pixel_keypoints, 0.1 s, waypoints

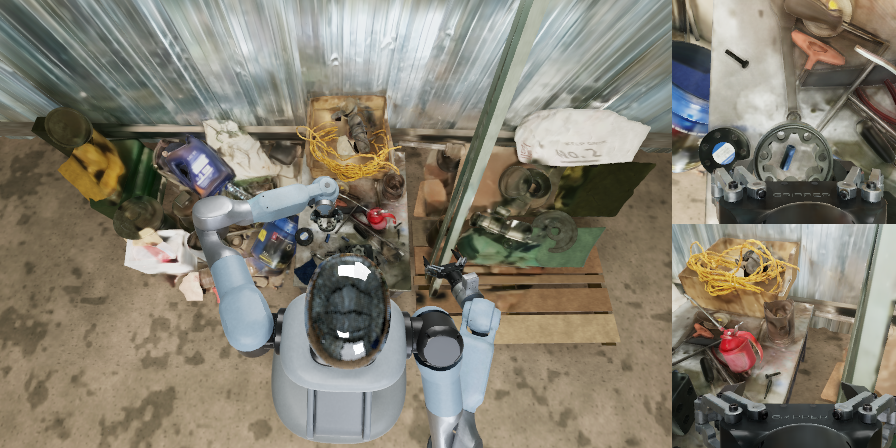R 362 102 1174, -18 -54 82, 97 -23 6, 104. L -37 -7 1345, 1 34 94, 100 -2 0, 82. Camera 1388, 0 -35 -94

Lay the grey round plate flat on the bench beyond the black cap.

L477470553487487548470487549
